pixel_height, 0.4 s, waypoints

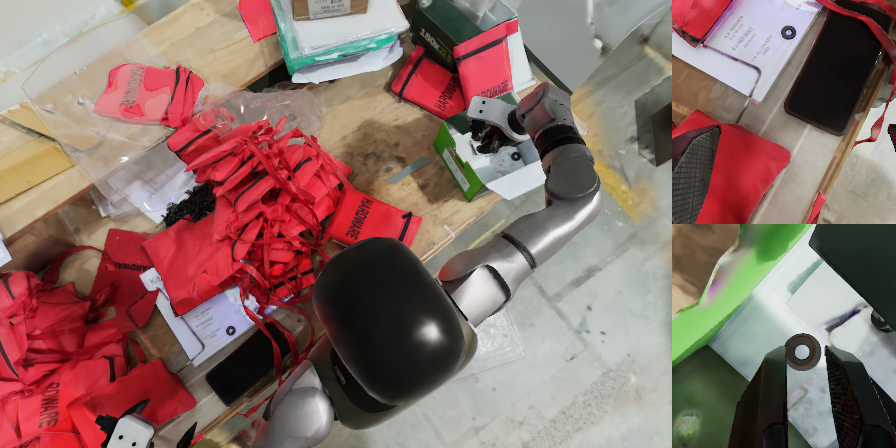R 282 780 388, -28 96 6, 35 4 94, 17. L -276 726 -102, 26 75 61, 92 1 -40, 82. Camera 876, -2 96 28, 100 2 0

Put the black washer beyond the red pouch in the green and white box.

R487157045498526488483 L170415151500500500501
